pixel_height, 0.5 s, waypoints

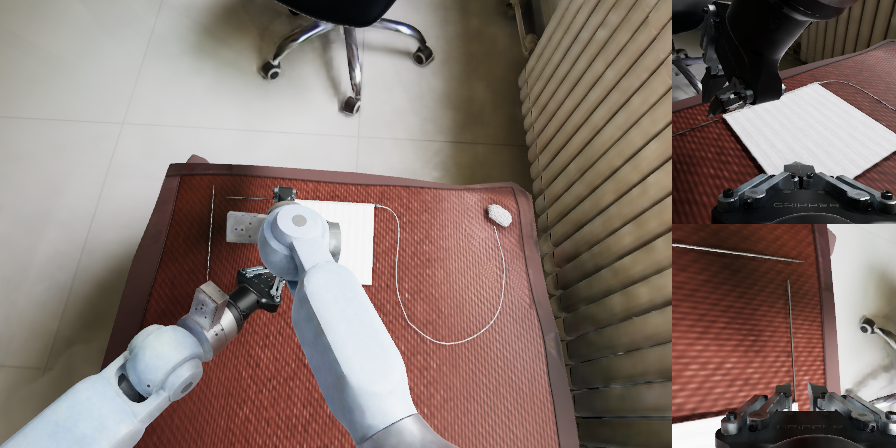R -111 754 385, -18 78 60, 10 -59 80, 16. L -80 771 268, 53 53 67, 79 0 -62, 0. Camera 801, 0 91 41, 100 0 0

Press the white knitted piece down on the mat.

R281203044500500499499 L294263028500500500500
